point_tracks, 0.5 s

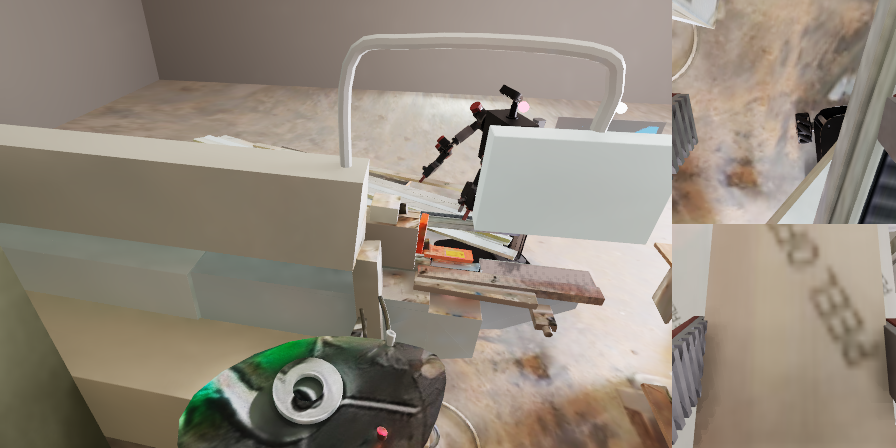R 580 -299 2714, -40 56 73, 60 -44 67, 58. L 666 -53 2151, -24 82 53, -3 -55 84, 70. Camera 1412, 0 -84 -55
0: (433.6, 167.0, 2.627)
1: (420.6, 181.2, 2.688)
2: (425.9, 176.9, 2.740)
10: (471.8, 194.5, 2.088)
11: (460.0, 209.6, 2.189)
12: (464.9, 218.6, 2.114)

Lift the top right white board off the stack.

0: (437.3, 168.1, 2.606)
1: (425.7, 181.4, 2.680)
2: (428.3, 179.3, 2.705)
10: (470.0, 190.2, 2.090)
11: (459.5, 205.5, 2.192)
12: (463.0, 214.2, 2.117)
